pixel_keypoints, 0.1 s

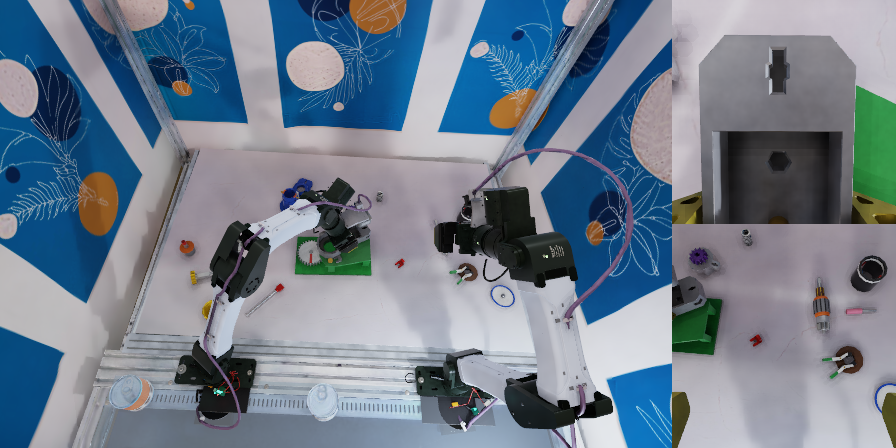R 281 20 765, -7 -11 99, 100 -5 6, 93. L 32 40 1060, 37 38 85, 42 75 -51, 54. Camera 991, 3 -55 -84

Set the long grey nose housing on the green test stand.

R655527500602516500652512500 L496502509511540513502516507
